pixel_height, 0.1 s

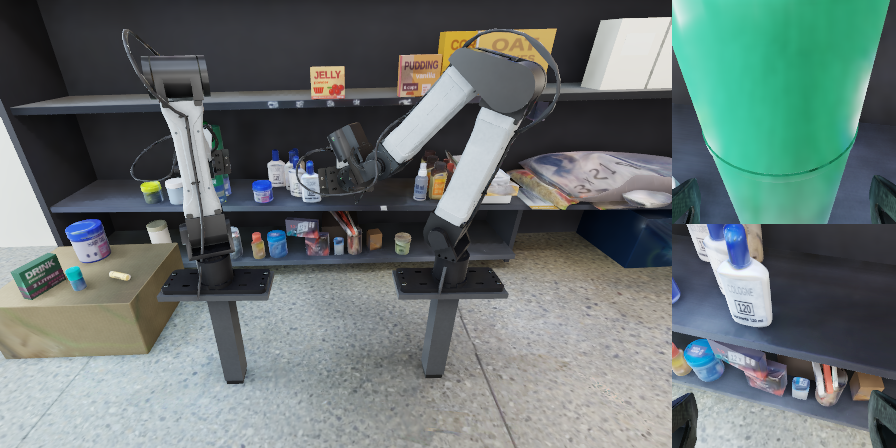R 9 318 836, -23 44 87, 96 -2 27, 85. L -369 301 969, -18 23 96, 98 -1 19, 84. Camera 439, 0 46 89, 100 0 0

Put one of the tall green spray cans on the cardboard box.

R340183121500500500499 L209163132499499500499
